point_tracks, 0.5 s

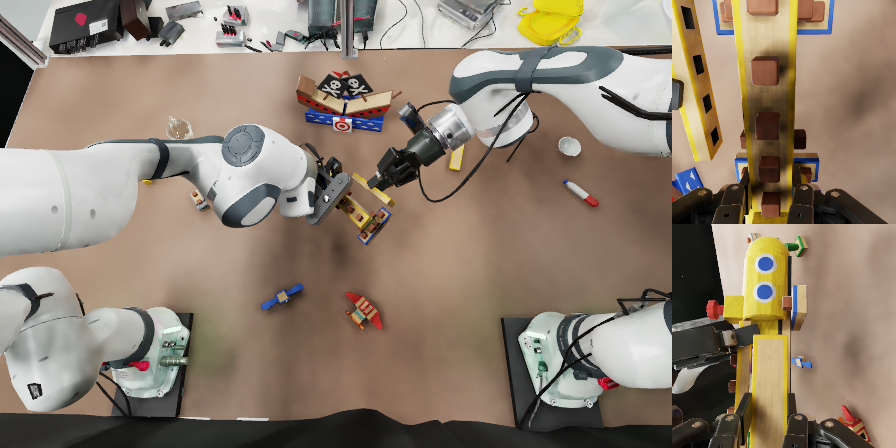R 96 -92 778, -76 57 33, 54 26 80, 31. L -9 -82 809, 37 10 92, -62 76 17, 32. Camera 946, -4 -32 -95
0: (418.7, 153.2, 0.739)
1: (371.6, 181.6, 0.757)
2: (381.1, 189.1, 0.798)
10: (310.8, 179.6, 0.698)
11: (325.9, 198.9, 0.813)
12: (339.0, 182.4, 0.804)

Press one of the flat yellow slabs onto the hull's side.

0: (419.2, 153.1, 0.737)
1: (374.9, 184.0, 0.768)
2: (378.7, 187.0, 0.784)
10: (312.2, 179.5, 0.701)
11: (330.9, 193.8, 0.814)
12: (336.0, 187.4, 0.810)
